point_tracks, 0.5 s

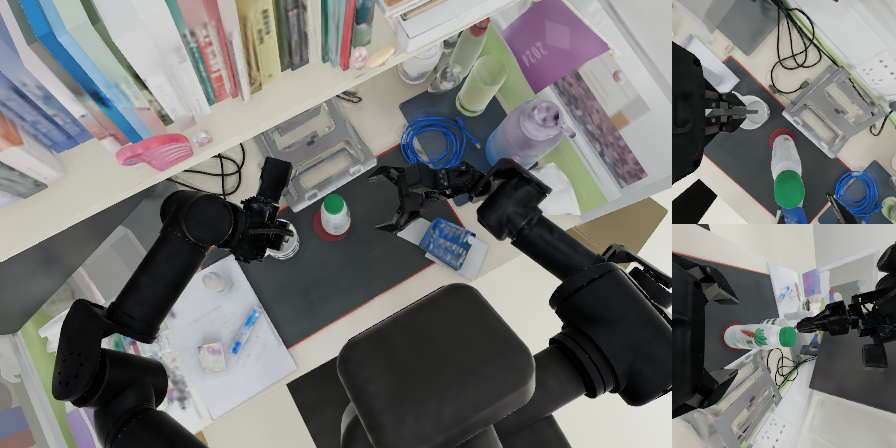R 75 -41 1042, -85 22 47, -15 -97 19, 94. L -126 17 1004, 4 4 100, 96 28 -5, 8. Camera 1154, 0 -19 -98
0: (425.4, 190.1, 0.985)
1: (376.0, 231.2, 1.031)
2: (367.3, 178.6, 1.053)
10: (262.4, 231.0, 0.885)
11: (280.5, 234.5, 1.004)
12: (267.1, 230.6, 1.005)

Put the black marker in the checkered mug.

0: (425.3, 190.1, 0.985)
1: (376.0, 231.3, 1.031)
2: (367.2, 178.5, 1.053)
10: (265.6, 236.4, 0.929)
11: (281.0, 238.8, 1.048)
12: (271.3, 235.9, 1.050)
